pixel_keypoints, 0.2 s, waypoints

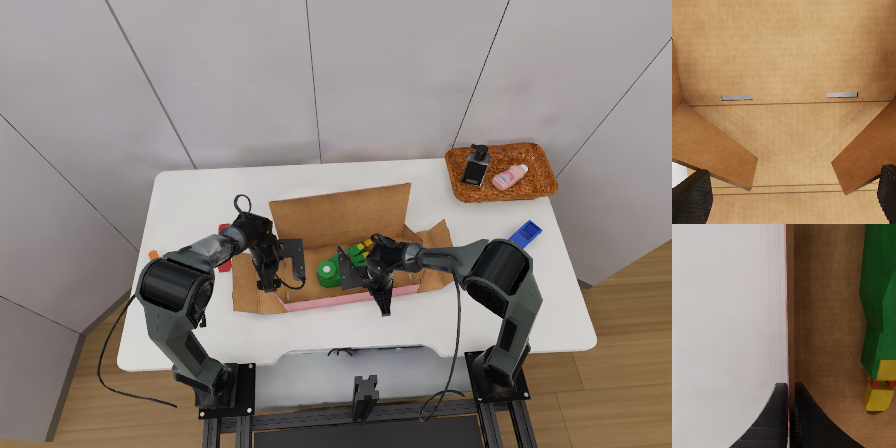R 104 170 1034, 3 47 88, -14 -87 47, 2. L -164 119 1044, 2 50 87, 15 85 -50, 91. Camera 1051, -2 -48 -88

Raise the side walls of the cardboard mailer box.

R544574500542605502540596498 L429540501438602500435543501
